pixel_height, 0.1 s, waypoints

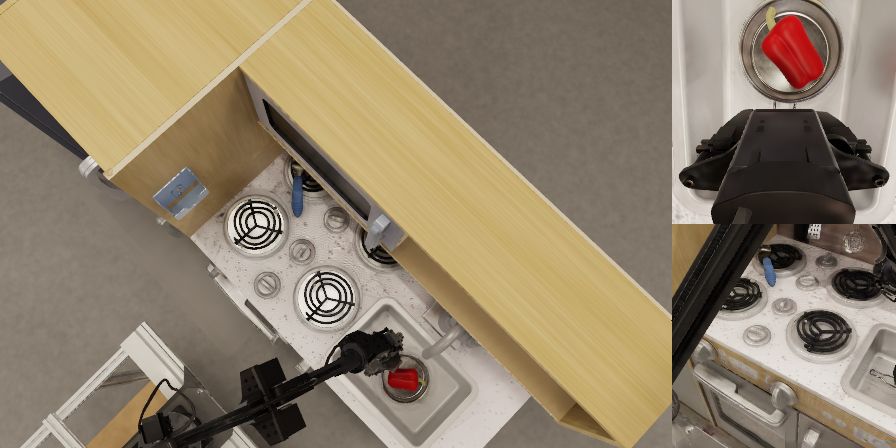R 96 1214 -30, 17 98 -12, -67 3 -74, 44. Camera 1285, 0 98 19, 100 0 0

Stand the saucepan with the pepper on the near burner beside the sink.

R384354069499500501499
